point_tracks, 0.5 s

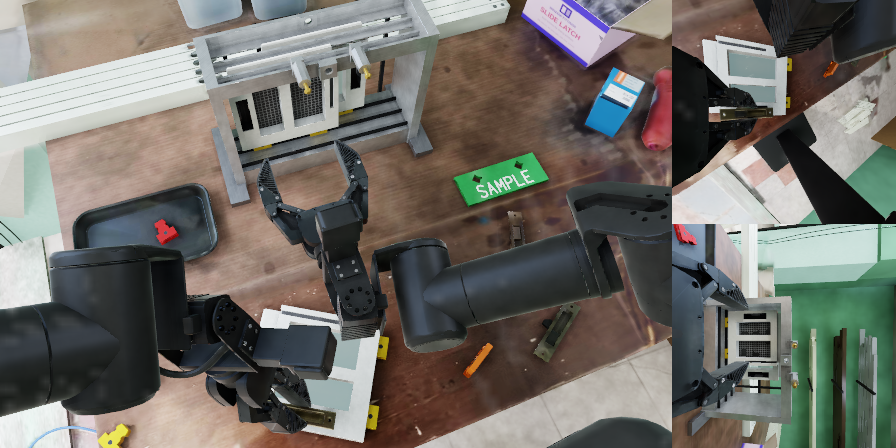R -45 -106 747, -32 -85 43, 95 -28 14, 95. L -50 239 681, 39 61 69, -18 79 -59, 22. Camera 783, 0 -45 -89
0: (330.8, 220.8, 0.695)
1: (264.0, 159.0, 0.738)
2: (343.3, 137.4, 0.755)
10: (249.7, 372.2, 0.598)
11: (293.0, 428.1, 0.668)
12: (300.5, 395.5, 0.693)

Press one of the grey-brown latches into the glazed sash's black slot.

0: (331.1, 221.7, 0.695)
1: (264.5, 160.0, 0.739)
2: (343.4, 138.4, 0.755)
10: (252.6, 369.0, 0.607)
11: (296.4, 416.4, 0.684)
12: (300.2, 401.1, 0.695)
